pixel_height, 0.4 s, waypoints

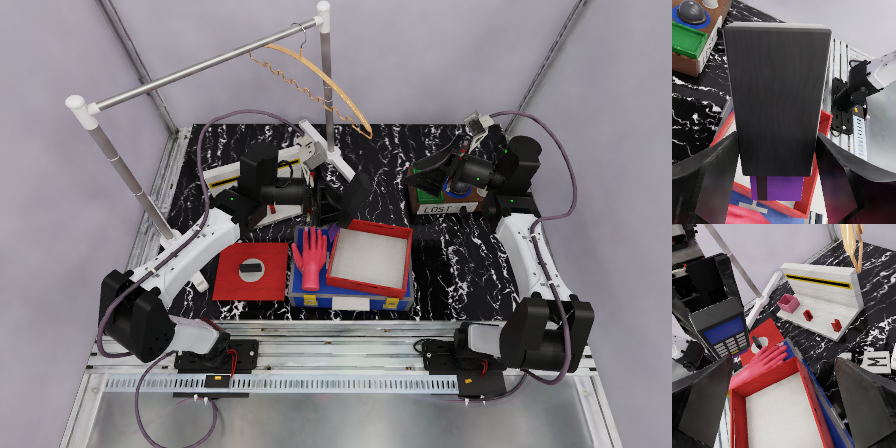R 174 618 492, -91 2 41, 38 45 81, 84. L 13 660 428, 98 19 10, 16 -34 -93, 58. Camera 947, 0 86 50, 100 0 0

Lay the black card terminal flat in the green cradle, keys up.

R403168352503490528501 L339187334491499458487
